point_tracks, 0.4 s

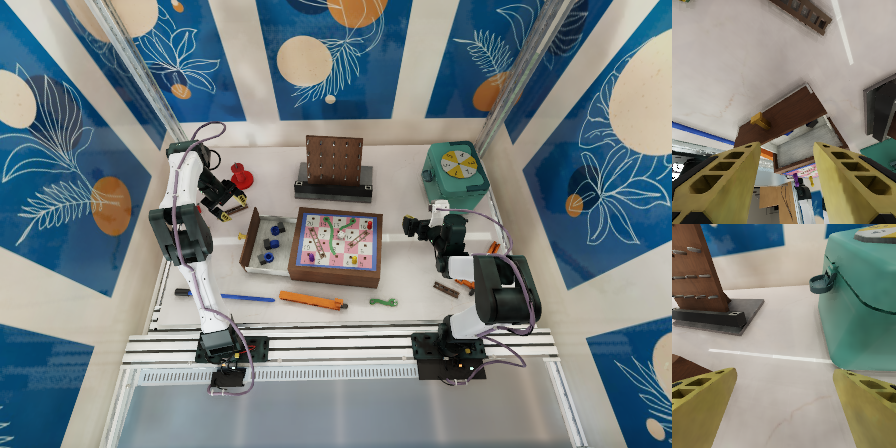R 278 -24 1028, -21 -55 80, 98 -9 20, 93. L -312 -43 992, 36 55 76, 62 -75 25, 51. Camera 973, -1 -50 -87
0: (440.0, 238.8, 0.932)
1: (406.0, 218.2, 1.017)
2: (438.4, 215.2, 1.039)
10: (210.0, 185.6, 0.901)
11: (243.3, 201.9, 1.001)
12: (227.3, 218.8, 0.983)

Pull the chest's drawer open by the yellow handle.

10: (232.0, 180.0, 0.885)
11: (262.3, 199.1, 0.986)
12: (240.5, 212.1, 0.978)
